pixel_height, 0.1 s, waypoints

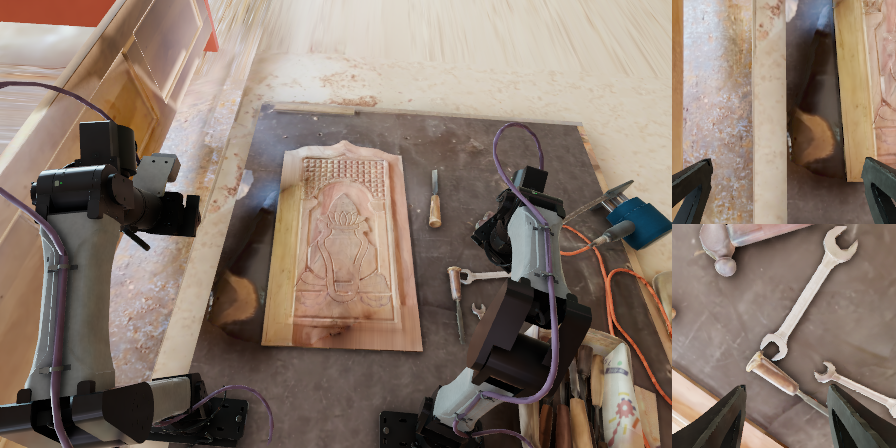R 363 721 410, 19 96 20, 60 5 -80, 50. L -277 568 387, 3 88 47, 100 0 -7, 90. Camera 874, 2 83 55, 100 -3 0

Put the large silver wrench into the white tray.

R499256126498523501501
